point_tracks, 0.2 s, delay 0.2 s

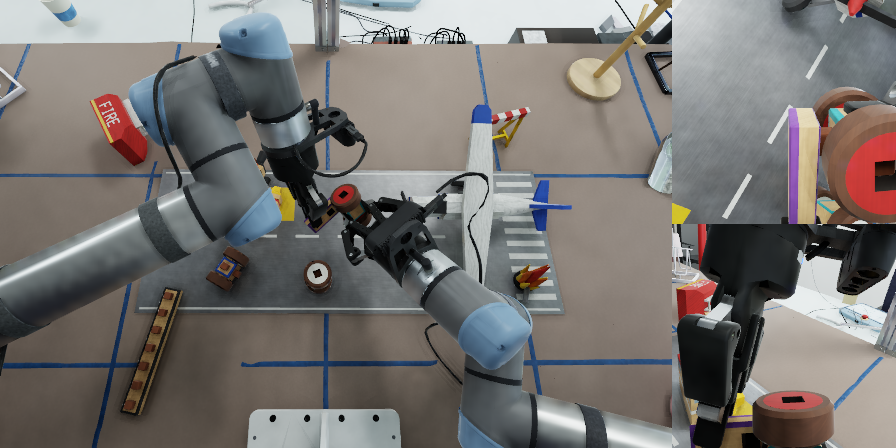R 30 -27 602, -53 -53 67, 76 -65 9, 32. L -41 -11 617, 19 68 71, 50 56 -66, 16. Camera 691, 1 -35 -94
0: (396.7, 247.6, 0.522)
1: (342.0, 218.2, 0.600)
2: (363.9, 199.4, 0.604)
10: (295.6, 165.4, 0.532)
11: (318.1, 223.5, 0.605)
12: (309.0, 212.7, 0.629)

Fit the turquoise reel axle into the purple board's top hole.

0: (396.7, 247.4, 0.521)
1: (348.7, 212.3, 0.601)
2: (357.2, 205.0, 0.602)
10: (296.1, 165.4, 0.527)
11: (317.6, 221.7, 0.605)
12: (312.1, 216.0, 0.618)
